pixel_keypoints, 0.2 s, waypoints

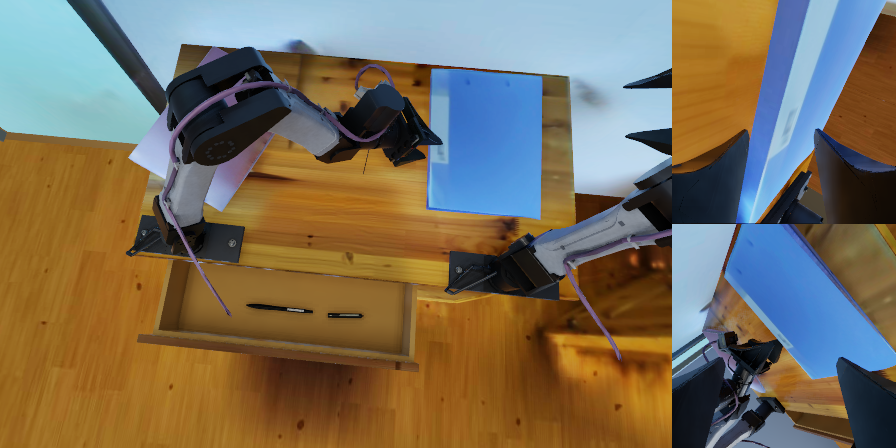R 502 -190 644, -32 -34 89, 38 81 44, 85. L 191 -162 808, 78 -17 60, 49 -42 -76, 49. Camera 768, 0 -26 -97

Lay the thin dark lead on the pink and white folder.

R873339500798282498800375502 L547358417593362457568386442
